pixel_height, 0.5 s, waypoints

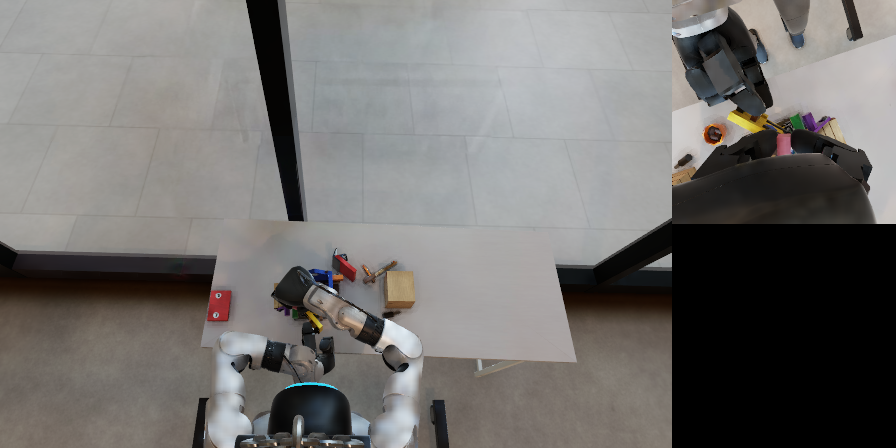R -79 936 257, 1 98 -19, -93 7 35, 11, tips -19 80 126, -19 96 121, -51 43 53. L -56 1000 222, -20 1 98, -1 100 -1, 23, tips 19 66 126, 15 91 124, 47 33 51. Camera 1110, 1 89 45, 100 -2 0

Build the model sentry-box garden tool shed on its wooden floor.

R297308162500500499489t500500500i500500500 L307327110500500500477t500500500i500500500
